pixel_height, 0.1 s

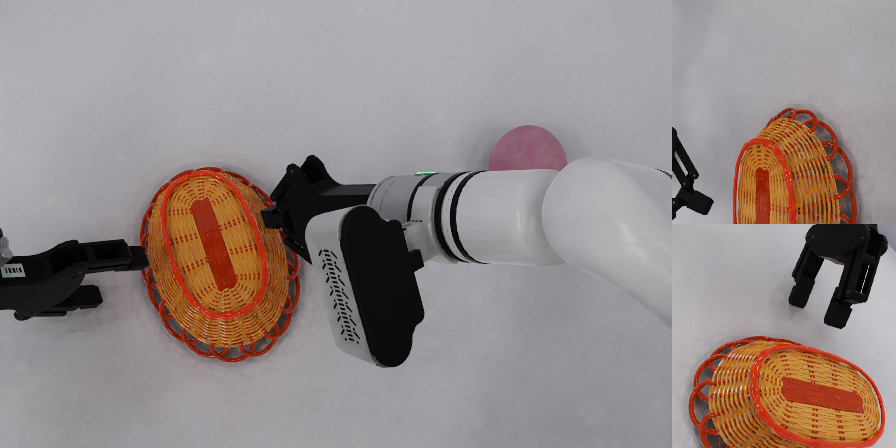R -50 712 298, -64 70 31, -27 -58 77, 0. L -183 735 254, 63 72 29, -68 70 -24, 61. Camera 781, 0 93 38, 100 0 0

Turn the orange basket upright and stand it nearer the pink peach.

R284213060501501500500 L108279047497502502501
